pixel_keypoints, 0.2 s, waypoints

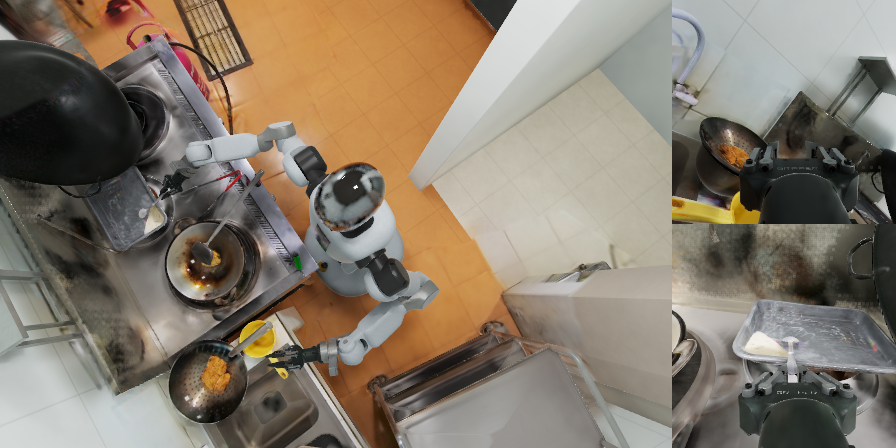R -765 -116 1523, -73 56 39, -59 -80 5, 14. L -236 487 1237, -99 13 -3, -11 -89 -44, 41. Camera 1754, 0 -19 -98

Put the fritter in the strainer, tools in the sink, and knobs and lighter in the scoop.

R341434494328461496325456495 L455689486420689475422701479
